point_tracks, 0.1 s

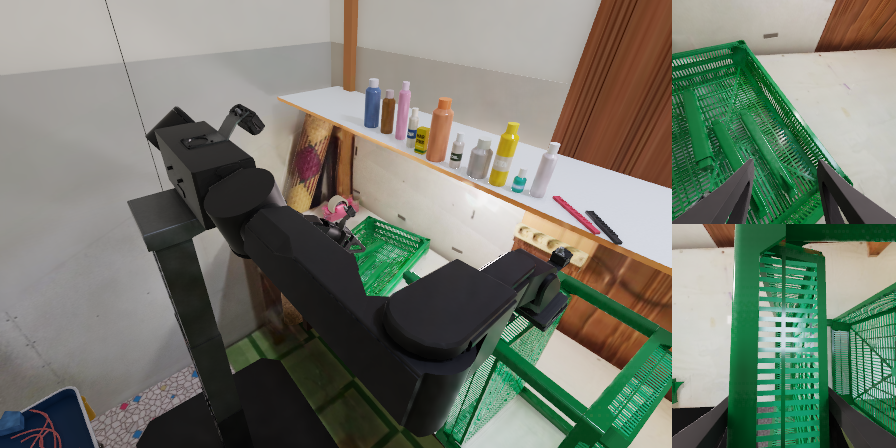R 377 172 684, 41 55 73, 57 47 -68, 56. L 74 69 1123, 82 35 45, 31 38 -87, 49. Camera 900, 0 -83 -56
0: (528.3, 285.9, 0.597)
1: (511.5, 299.9, 0.710)
2: (547.9, 324.7, 0.659)
10: (327.8, 232.9, 1.069)
11: (363.1, 250.2, 1.093)
12: (355.2, 240.9, 1.153)

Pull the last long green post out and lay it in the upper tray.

0: (528.3, 285.9, 0.597)
1: (520.8, 306.2, 0.696)
2: (537.6, 317.6, 0.673)
10: (324.8, 232.5, 1.051)
11: (361.5, 251.2, 1.059)
12: (356.1, 241.2, 1.122)
